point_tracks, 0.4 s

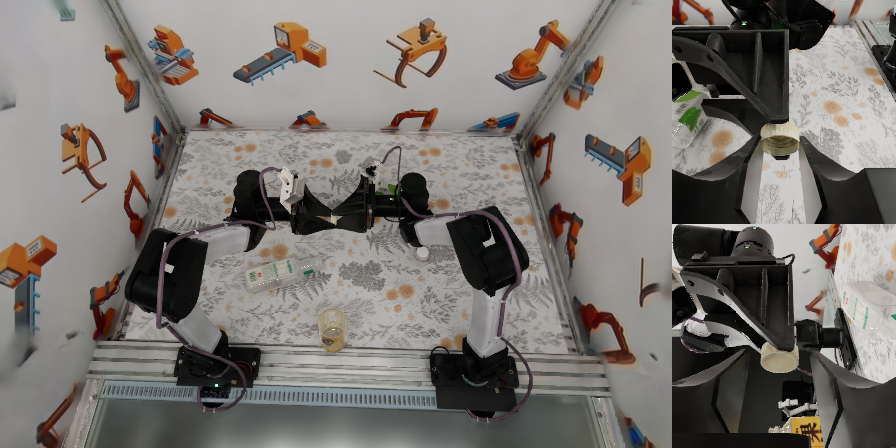R 4 -18 890, -100 -3 4, 2 52 86, 52. L -14 -13 884, 100 3 -2, -3 86 -51, 29. Camera 942, -1 -49 -87
0: (387.2, 217.9, 0.885)
1: (337.3, 208.5, 0.859)
2: (337.8, 224.3, 0.921)
10: (280.8, 217.2, 0.887)
11: (330.0, 227.2, 0.871)
12: (330.8, 210.0, 0.897)

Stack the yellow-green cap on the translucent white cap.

0: (387.2, 217.9, 0.885)
1: (337.4, 211.7, 0.871)
2: (337.7, 221.5, 0.909)
10: (280.8, 217.2, 0.887)
11: (330.0, 226.3, 0.873)
12: (330.8, 210.9, 0.895)
